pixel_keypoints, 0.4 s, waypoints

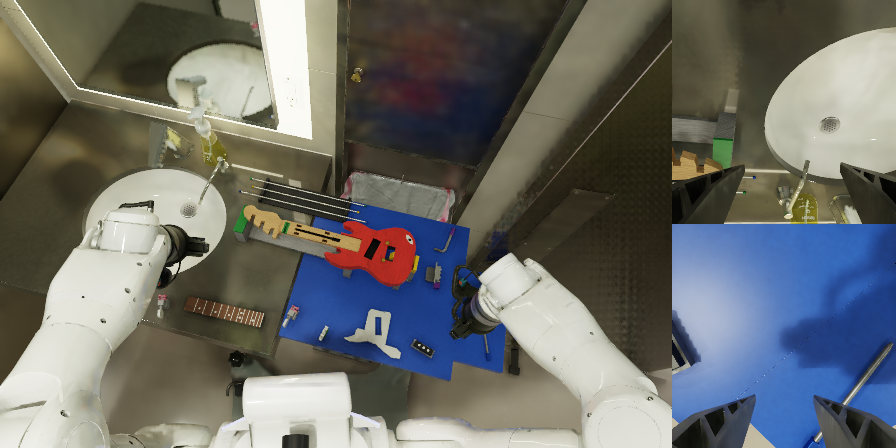R 303 232 996, -1 44 90, 82 -51 26, 29. L -336 40 937, -9 3 100, -99 -11 -9, 58. Camera 1083, 1 -44 -90

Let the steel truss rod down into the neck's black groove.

R673664501644683504661679495 L331528500327525500367530500
